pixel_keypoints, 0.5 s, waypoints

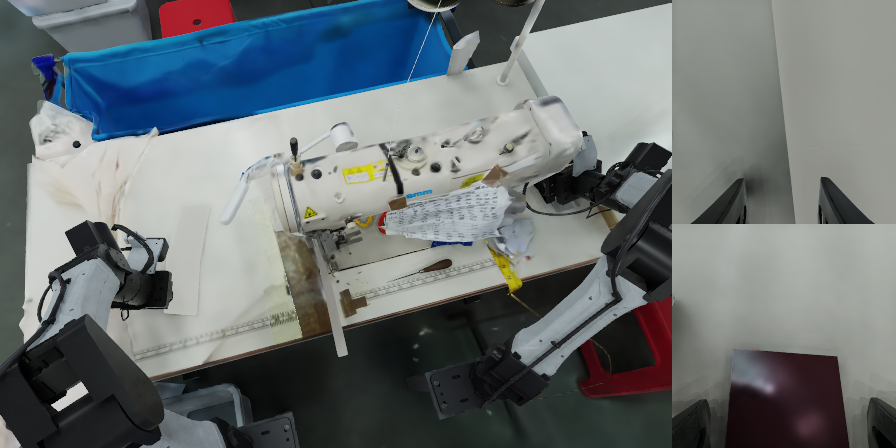R 475 -117 905, -32 -37 87, 91 -39 16, 77. L -350 141 799, -1 29 96, 100 -2 2, 37. Camera 811, 0 -37 -93

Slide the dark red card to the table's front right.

R756448502698433505722417500 L300596507334610505322609506
